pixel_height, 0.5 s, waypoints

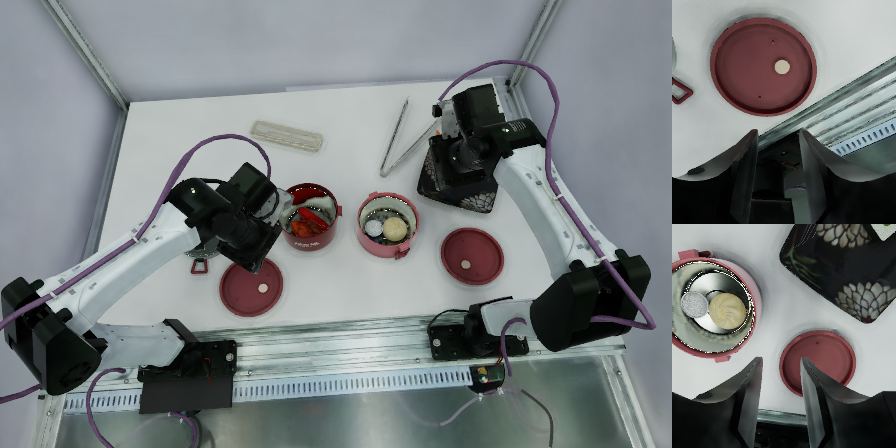R 214 685 454, -12 87 47, 97 0 24, 34. L -182 734 299, 14 97 18, 84 -2 -55, 36. Camera 888, -2 89 46, 100 2 0

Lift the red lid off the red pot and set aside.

R446181203500500500501 L250260158501500501501
